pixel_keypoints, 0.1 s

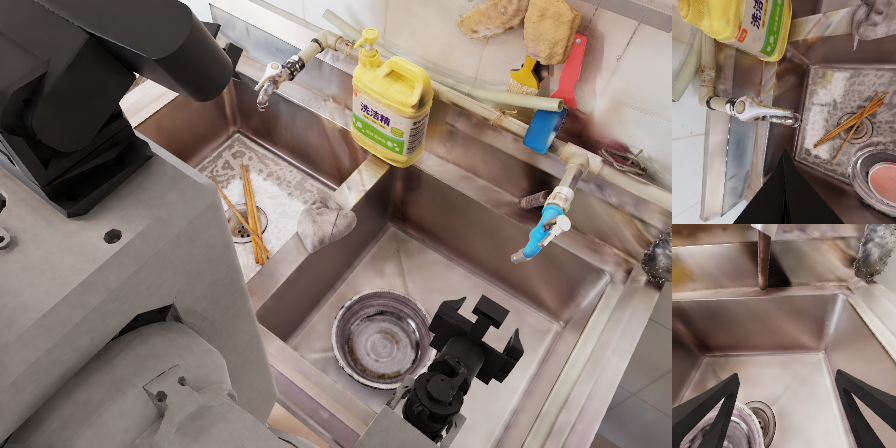R 242 152 849, 56 -42 72, 80 51 -32, 89. L -177 -257 923, 56 22 80, -38 92 1, 0. Camera 1041, 0 -56 -83

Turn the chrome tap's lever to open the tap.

R621709500621614499680670501 L363236507414295505418279505
